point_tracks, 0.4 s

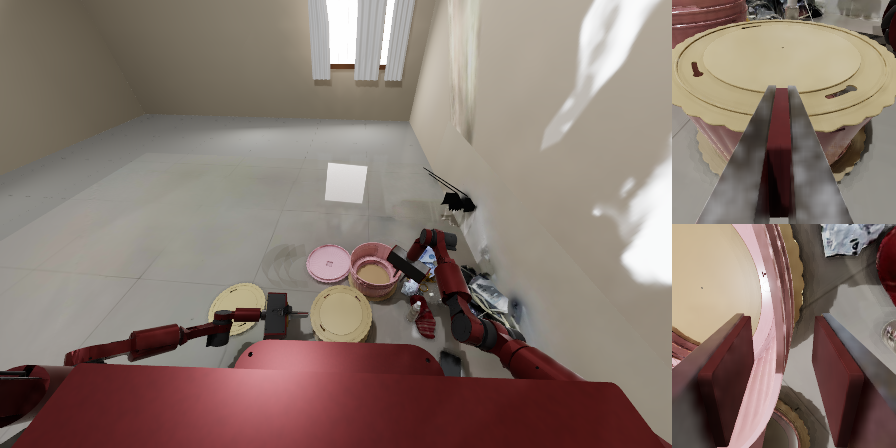R 278 234 948, -10 66 74, 74 55 -39, 28. L -122 354 835, 94 13 32, 15 67 -72, 0. Base. Camera 974, 0 -73 -69
0: (408.4, 262.6, 0.859)
1: (394.2, 273.5, 0.957)
2: (403.4, 280.5, 0.939)
10: (272.8, 314.9, 0.797)
11: (304.8, 317.4, 0.827)
12: (304.5, 312.4, 0.842)
base: (0.000, 0.000, 0.000)

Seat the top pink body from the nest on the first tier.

0: (408.3, 262.6, 0.859)
1: (396.8, 275.5, 0.952)
2: (400.6, 278.4, 0.944)
10: (272.8, 314.9, 0.797)
11: (304.7, 317.4, 0.827)
12: (304.5, 312.4, 0.842)
base: (0.000, 0.000, 0.001)
